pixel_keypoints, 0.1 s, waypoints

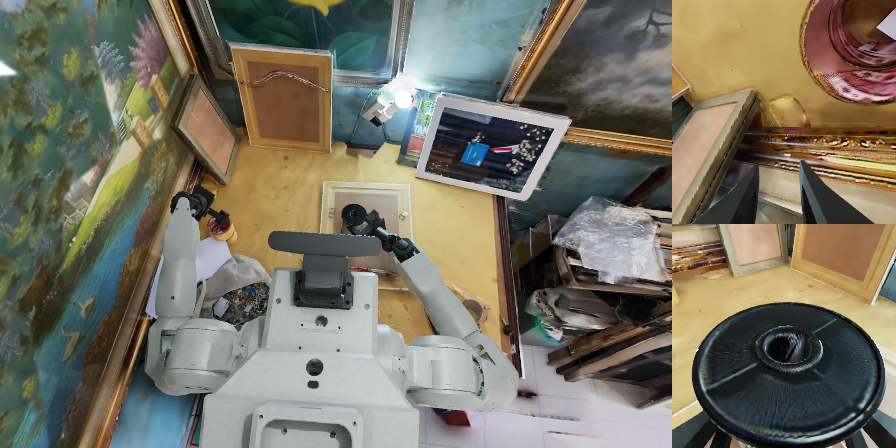R 71 -6 1364, -70 -45 56, 69 -63 35, 65. L -451 -78 1354, -4 -10 99, -54 84 6, 27. Camera 1325, 1 -49 -87

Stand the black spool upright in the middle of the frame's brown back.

R554515504520504503533483501 L360469500367477500376456500
